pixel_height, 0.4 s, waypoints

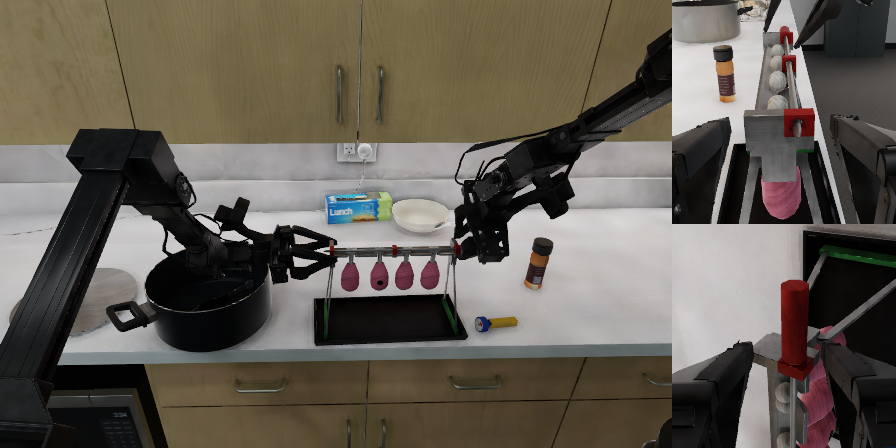R 234 402 670, -6 86 50, 5 51 -86, 39. L -10 413 670, 99 -10 3, 3 0 -100, 58. Camera 591, 0 47 88, 100 0 0

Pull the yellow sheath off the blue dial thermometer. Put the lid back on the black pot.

R473235221498500498501 L328251177500499500501
